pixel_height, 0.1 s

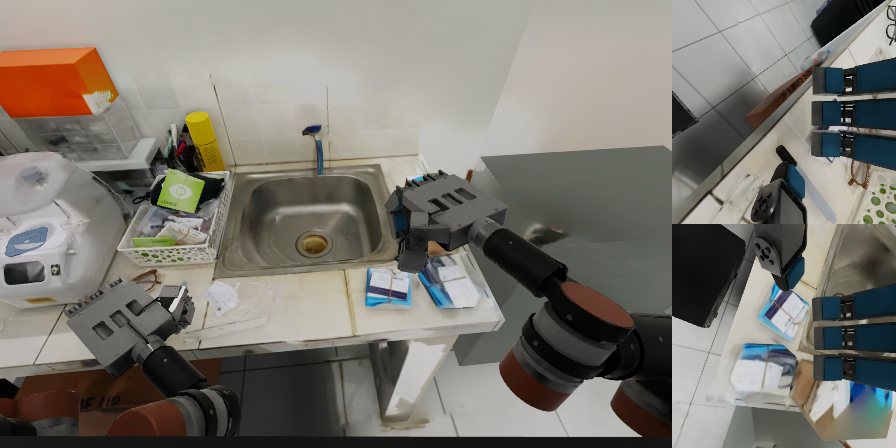R 126 453 365, 2 100 -7, -15 -7 -99, 21, tips -99 -67 135, -92 -100 128, -67 -118 126, -40 -131 120. L -350 575 287, -13 99 1, -99 -13 9, 18, tips -100 70 133, -89 100 125, -63 114 123, -36 127 115. Base. Head 0 46. Camera 605, 0 72 70, 100 0 0

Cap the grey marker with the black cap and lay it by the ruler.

R407254152500500500502t500500500i500500500m500500500r500500500 L154322047501500500503t500501499i500499499m500499499r500499499
